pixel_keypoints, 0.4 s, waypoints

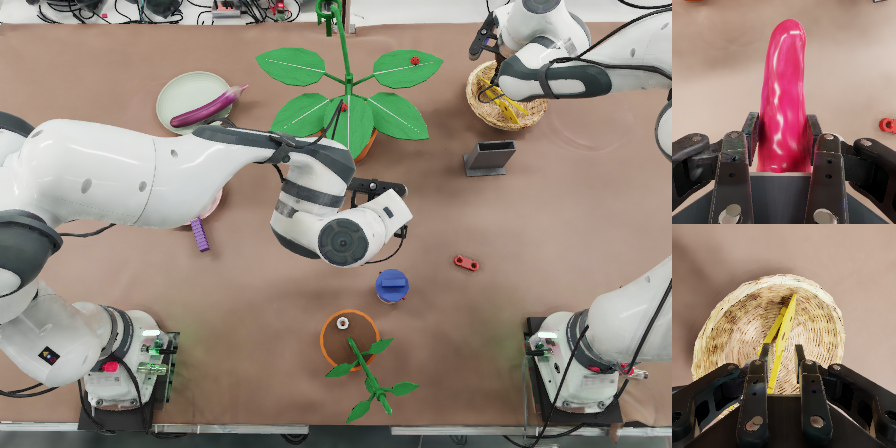R 448 -406 1127, 18 5 98, 47 -88 -4, 24. L 96 -1 917, 25 -10 96, 96 16 -23, 36. Camera 1053, -1 -35 -94

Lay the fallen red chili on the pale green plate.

R674248500660287500666269500 L495485523514481525506478515
